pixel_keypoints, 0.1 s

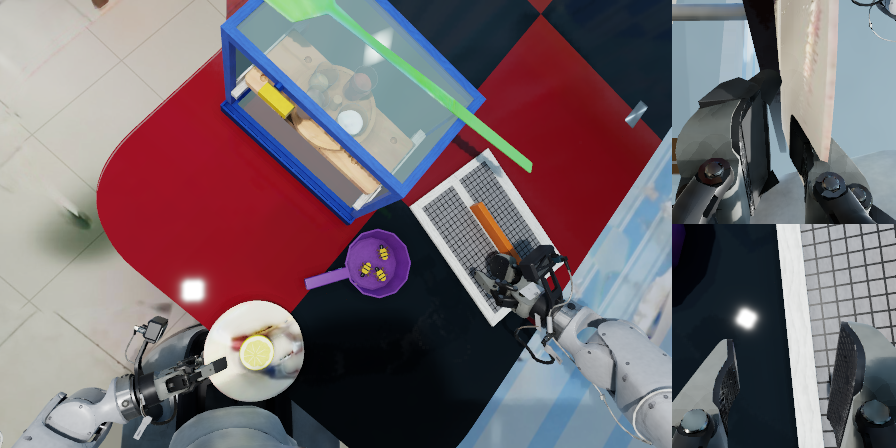R 296 88 832, -63 -50 59, 77 -45 45, 44. L -216 260 793, 92 -30 25, 23 -10 -97, 4. Camera 846, 22 -10 -97

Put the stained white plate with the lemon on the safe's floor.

R725595530661551531680528519 L321744500386708503386704497
